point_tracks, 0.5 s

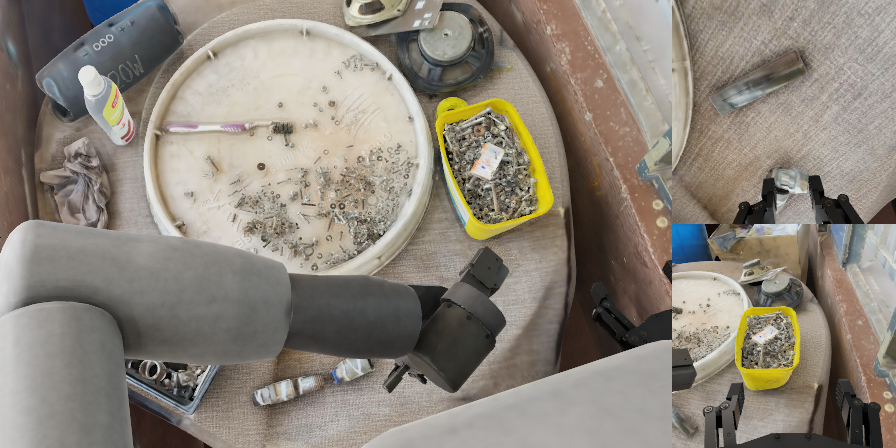R 302 59 713, -27 -76 59, 96 -27 10, 72. L 68 154 860, -12 23 97, 72 69 -7, 26. Camera 915, 0 -33 -94
0: (706.8, 390.4, 0.642)
1: (594.6, 296.2, 0.709)
2: (679.0, 270.5, 0.718)
10: (414.5, 345.4, 0.744)
11: (406.4, 364.8, 0.859)
12: (378.5, 338.0, 0.862)

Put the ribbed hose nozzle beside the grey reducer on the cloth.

0: (707.0, 390.0, 0.642)
1: (594.7, 295.9, 0.709)
2: (679.1, 270.1, 0.718)
10: (418.0, 350.6, 0.763)
11: (402.1, 362.0, 0.878)
12: (390.3, 350.6, 0.880)
